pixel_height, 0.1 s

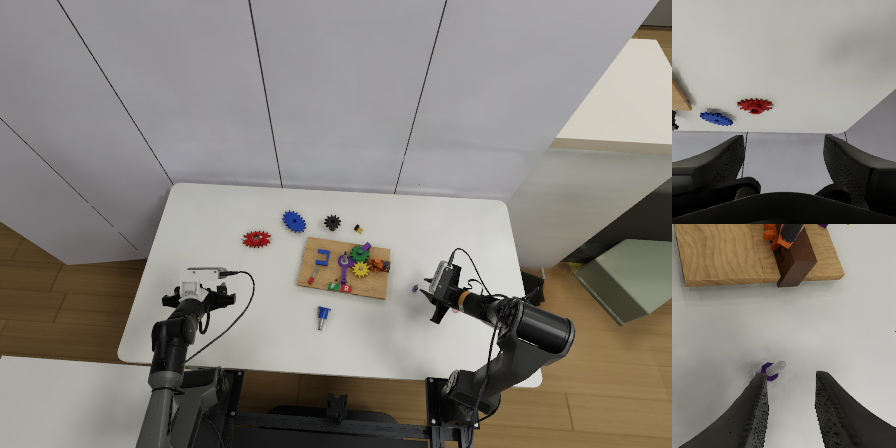R 269 1014 369, -51 67 54, 40 -38 84, 26. L -309 906 325, -3 73 68, -100 -1 -3, 69. Camera 1091, 1 87 49, 100 -1 0

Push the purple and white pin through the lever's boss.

R428289074491507525501 L208287185500500500501
